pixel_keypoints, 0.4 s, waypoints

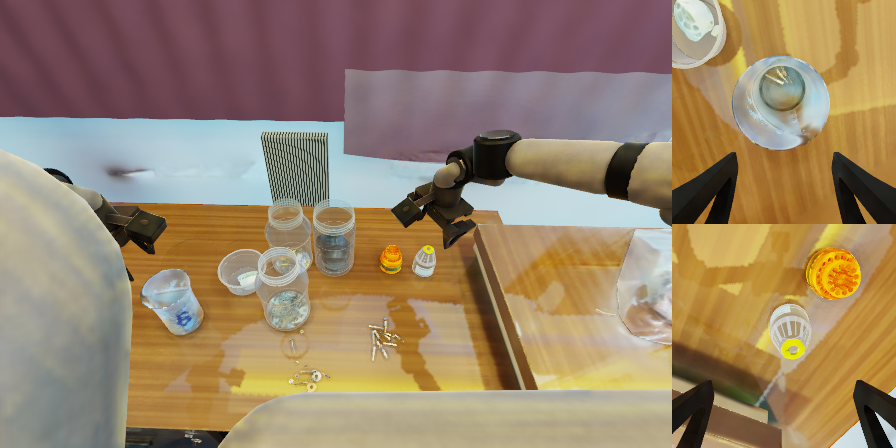R 209 12 707, 0 70 72, -46 -64 62, 89. L -353 69 591, 21 72 66, -22 70 -68, 59. Base. Camera 672, 0 -70 -71

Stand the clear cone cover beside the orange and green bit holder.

R611444500616538495582485502 L257484500288586497318532503 B500500500
